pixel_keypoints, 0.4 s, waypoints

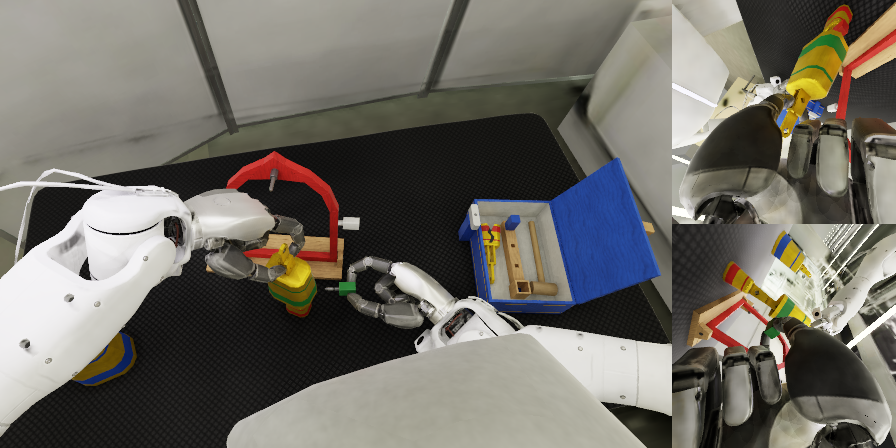R 24 107 704, -97 13 22, -2 83 -56, 15, tips -41 -84 196, -37 -104 196, -20 -77 99, -1 -80 93, 17 -86 82. L -72 55 613, 46 59 67, 43 -80 42, 15, tips -43 84 194, -42 108 194, -21 76 101, -1 78 95, 16 83 83. Camera 780, 0 -47 -88

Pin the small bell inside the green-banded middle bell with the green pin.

R587586500514588494514605506t500500500 L409513592458571575452586586i500500500
